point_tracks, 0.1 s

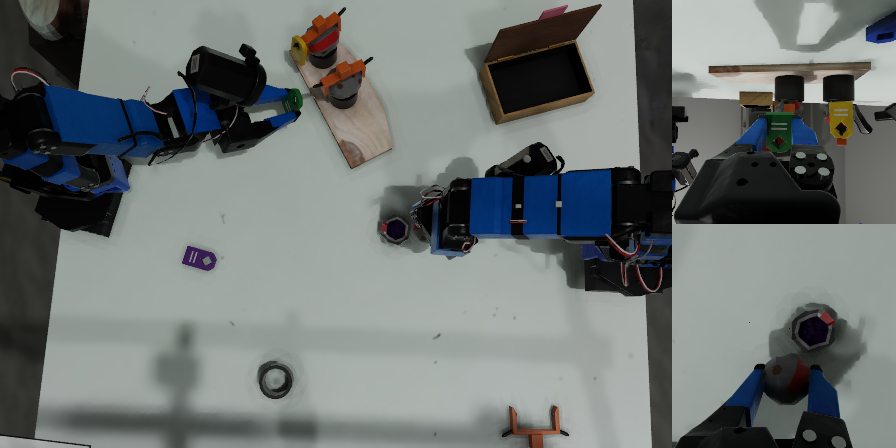R 114 6 677, 1 17 99, -54 -83 15, 35. L -66 -145 681, 83 -24 50, -36 -92 15, 22. Camera 722, 0 -16 -99
0: (449.9, 209.0, 0.559)
1: (443.9, 247.8, 0.673)
2: (418.2, 209.8, 0.681)
10: (185.6, 119.1, 0.622)
11: (275.6, 88.4, 0.684)
12: (287.8, 119.5, 0.678)

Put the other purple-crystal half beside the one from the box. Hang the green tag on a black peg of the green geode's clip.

0: (449.8, 209.0, 0.559)
1: (435.7, 235.8, 0.676)
2: (426.2, 221.7, 0.679)
10: (190.4, 113.7, 0.621)
11: (283.0, 89.1, 0.681)
12: (289.2, 103.7, 0.678)
